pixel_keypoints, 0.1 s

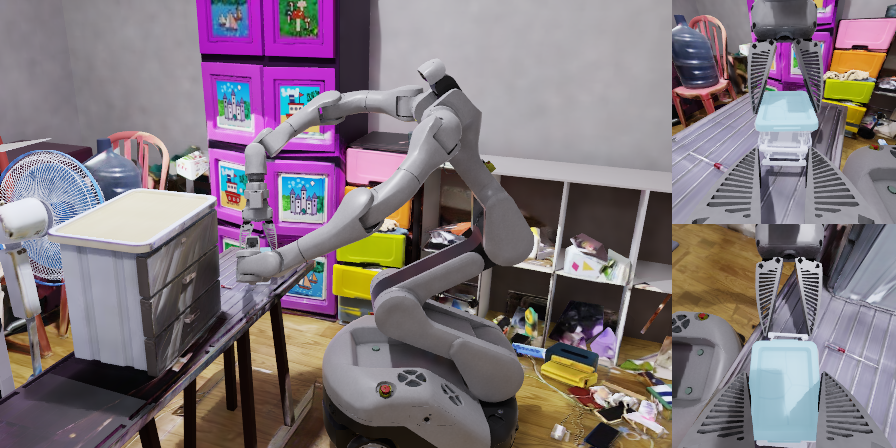R -254 103 1989, 4 100 -8, -100 4 -9, 95. L -252 157 1915, -7 14 99, 100 -2 8, 63. Base. Camera 862, 0 -94 -34

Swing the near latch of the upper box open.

R422492500440545500408548500 L420572501434575500411576501 B500500500
